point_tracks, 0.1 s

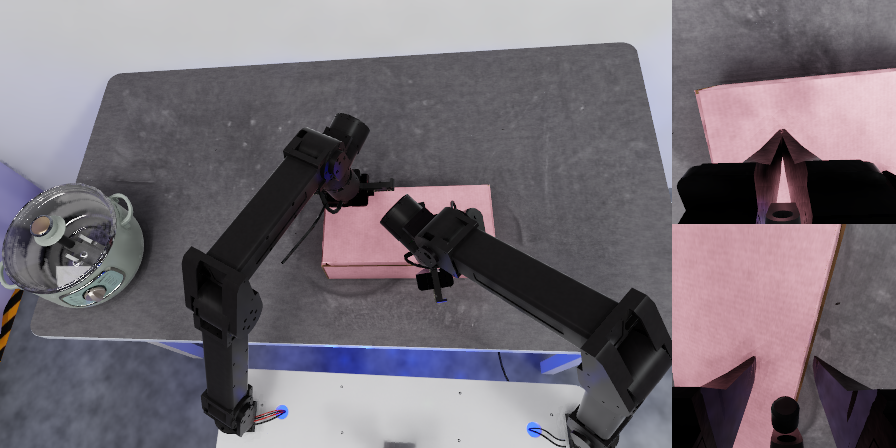R 168 57 882, 12 12 99, 16 98 -14, 51. L 42 -43 919, 31 25 92, 95 -2 -31, 0. Camera 944, -13 -40 -91
0: (431.3, 250.0, 0.763)
1: (422.7, 235.6, 0.887)
2: (429.7, 273.5, 0.877)
10: (338.6, 180.8, 0.809)
11: (362.5, 201.4, 0.916)
12: (352.6, 201.8, 0.922)

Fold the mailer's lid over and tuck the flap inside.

0: (429.8, 255.1, 0.767)
1: (420.0, 242.6, 0.891)
2: (427.2, 279.8, 0.879)
10: (324.8, 181.4, 0.799)
11: (349.6, 196.1, 0.909)
12: (339.6, 196.4, 0.915)
